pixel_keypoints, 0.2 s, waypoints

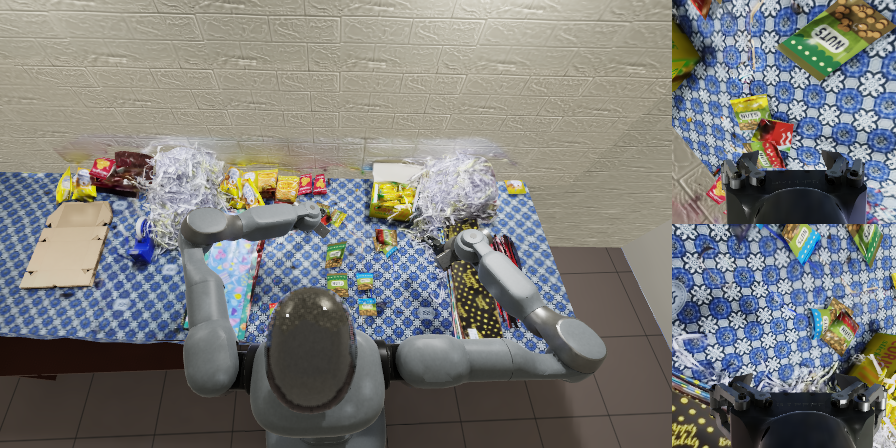R 346 113 1290, -19 15 97, -52 -85 3, 101. L -79 -8 1430, 8 5 100, -65 76 2, 80. Camera 1339, 1 -48 -88

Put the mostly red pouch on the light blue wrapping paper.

R607541500599567500582522500 L480492506476507505491486506
